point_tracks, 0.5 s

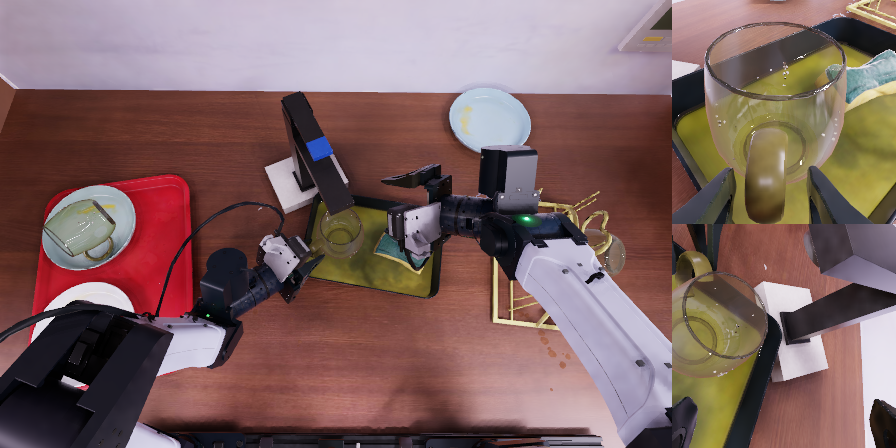R 90 -29 584, -77 -15 63, -11 -93 -36, 80. L -44 52 668, 73 -42 54, 63 73 -28, 36. Camera 707, 0 -36 -93
0: (463.8, 216.2, 0.509)
1: (392.9, 234.5, 0.602)
2: (389.5, 176.5, 0.566)
10: (258.3, 284.6, 0.603)
11: (321.9, 262.9, 0.660)
12: (303.7, 240.6, 0.676)

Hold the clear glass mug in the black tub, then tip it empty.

0: (474.3, 229.9, 0.502)
1: (408.1, 252.6, 0.602)
2: (412.5, 193.1, 0.596)
10: (258.3, 284.6, 0.603)
11: (321.9, 263.0, 0.660)
12: (303.6, 240.5, 0.676)
